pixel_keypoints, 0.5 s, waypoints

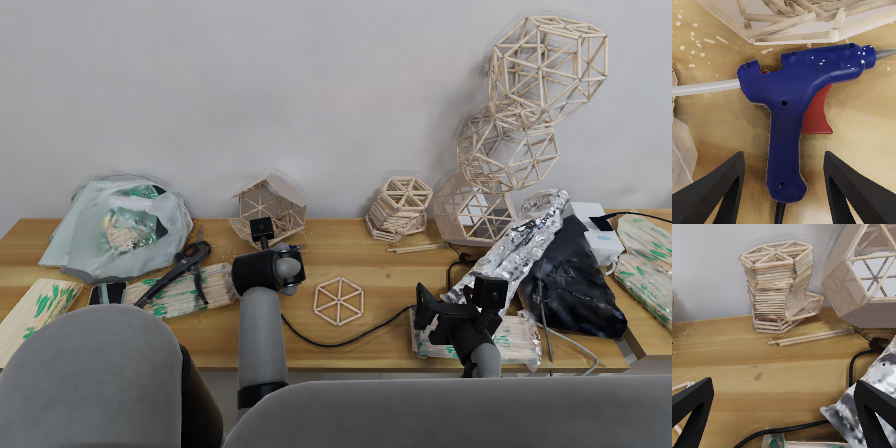R 194 119 595, -12 -56 82, 98 8 20, 90. L -138 110 715, -15 17 97, 97 -18 18, 50. Base. Camera 634, 0 -69 -72

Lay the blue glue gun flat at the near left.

R638685501579597500634601500 L435579530445577520431581532 B500500500
